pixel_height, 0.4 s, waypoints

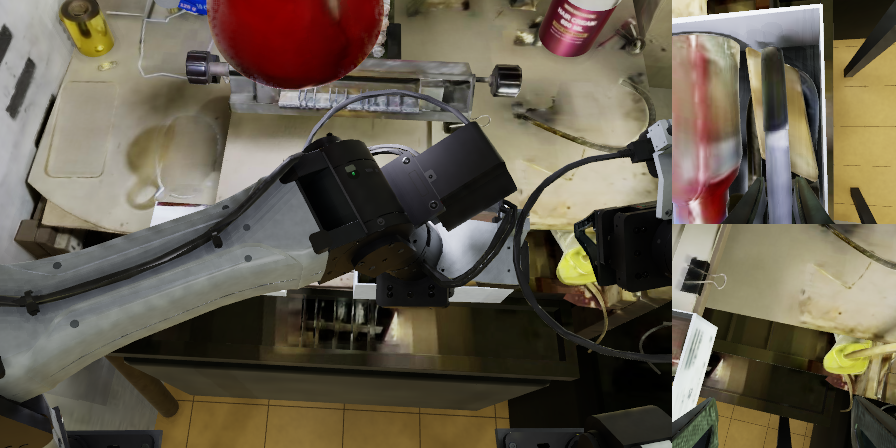R 277 473 208, -10 83 55, 98 0 18, 66. L 109 536 187, 40 91 13, -5 16 -99, 15. Camera 705, 1 91 40, 100 -1 0

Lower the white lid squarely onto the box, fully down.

R617226231500500500501 L406265215508496505501
